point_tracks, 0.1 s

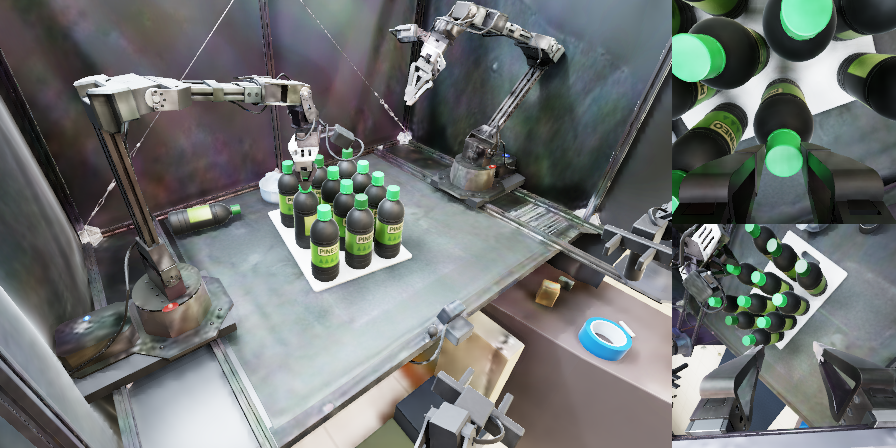R 182 -311 868, -52 81 28, 29 -14 95, 56. L -73 -97 832, 2 80 60, 8 59 -80, 28. Camera 604, 0 -81 -59
0: (438.1, 53.1, 0.835)
1: (407.7, 95.6, 0.832)
2: (410.5, 101.7, 0.904)
10: (301.0, 134.9, 0.760)
11: (305.3, 188.2, 0.813)
12: (305.0, 178.1, 0.851)

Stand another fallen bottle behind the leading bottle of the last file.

0: (438.1, 53.1, 0.835)
1: (407.7, 95.5, 0.832)
2: (410.5, 101.7, 0.904)
10: (306.8, 141.5, 0.733)
11: (310.5, 193.1, 0.796)
12: (310.3, 188.7, 0.812)
